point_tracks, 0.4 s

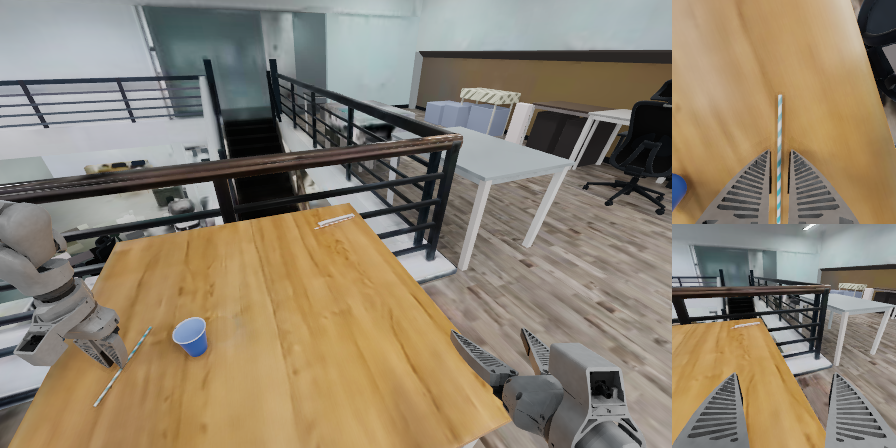R 279 203 493, -1 -20 98, 100 -2 1, 118. L -523 326 643, 0 83 56, -100 -2 3, 23. Base. Camera 656, 0 -84 -54
0: (538.8, 388.6, 0.375)
1: (451.7, 336.8, 0.492)
2: (527.5, 335.1, 0.493)
10: (89.6, 330.6, 0.575)
11: (106.6, 360.9, 0.644)
12: (124.3, 361.6, 0.642)
base: (0.000, 0.000, 0.000)

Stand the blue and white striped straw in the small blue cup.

0: (538.9, 388.6, 0.375)
1: (451.8, 336.8, 0.492)
2: (527.6, 335.1, 0.493)
10: (93.5, 335.1, 0.582)
11: (110.1, 365.0, 0.650)
12: (127.2, 365.6, 0.648)
